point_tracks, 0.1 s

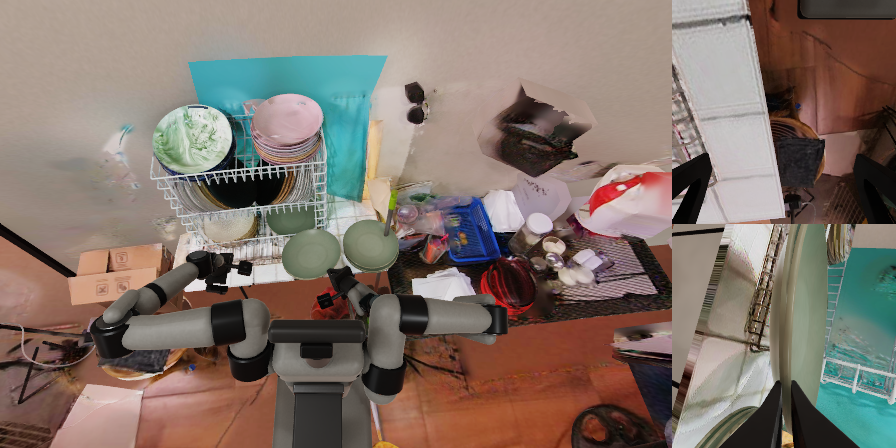R -19 161 1179, -58 -31 75, -29 -78 -55, 5. L -380 192 1205, -1 56 83, 0 83 -56, 89. Camera 1220, 2 -52 -85
0: (352.6, 288.2, 1.089)
1: (331.6, 274.7, 1.186)
2: (329.3, 269.4, 1.172)
10: (215.3, 264.0, 1.106)
11: (222.0, 295.3, 1.175)
12: (227.5, 265.9, 1.236)

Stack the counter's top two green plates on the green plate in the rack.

0: (341.7, 286.2, 1.097)
1: (320.9, 272.1, 1.191)
2: (319.0, 268.0, 1.180)
10: (215.3, 264.0, 1.105)
11: (222.0, 295.3, 1.175)
12: (227.5, 265.9, 1.236)
